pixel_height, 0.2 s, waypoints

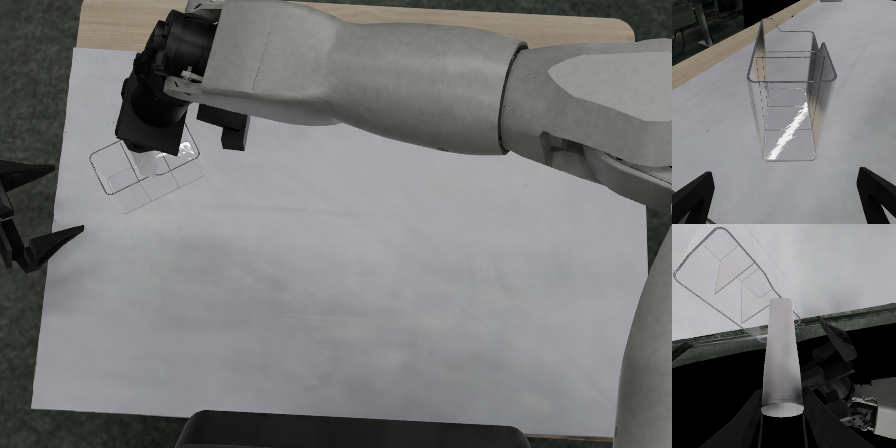R -225 1051 366, -41 91 -10, -12 -16 -98, 23. L -352 1206 333, 84 33 43, 46 1 -89, 89. Camera 1272, 0 97 24, 100 0 0

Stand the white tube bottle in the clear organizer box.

R124124224517480498477 L060200067
